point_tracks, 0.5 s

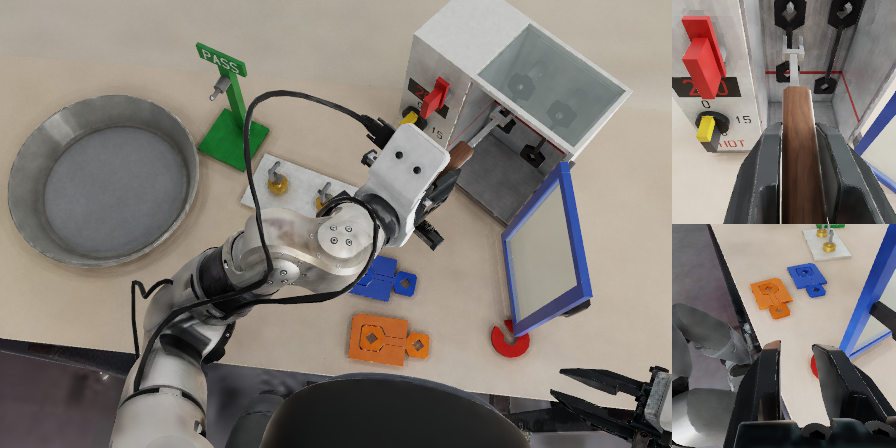R 226 158 559, -81 -24 53, 46 -83 32, 20. L 111 -57 582, 66 -48 58, 70 67 -25, 18. Camera 681, 0 -35 -94
0: (710.1, 440.3, 0.494)
1: (560.9, 404.8, 0.552)
2: (574.2, 367.5, 0.565)
10: (371.2, 223.9, 0.512)
11: (459.0, 179.8, 0.577)
12: (431.1, 155.9, 0.587)

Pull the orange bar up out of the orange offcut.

0: (710.2, 440.3, 0.494)
1: (561.2, 404.3, 0.552)
2: (574.1, 367.9, 0.565)
10: (384.6, 213.8, 0.516)
11: (462.0, 163.9, 0.584)
12: (447.0, 151.7, 0.589)
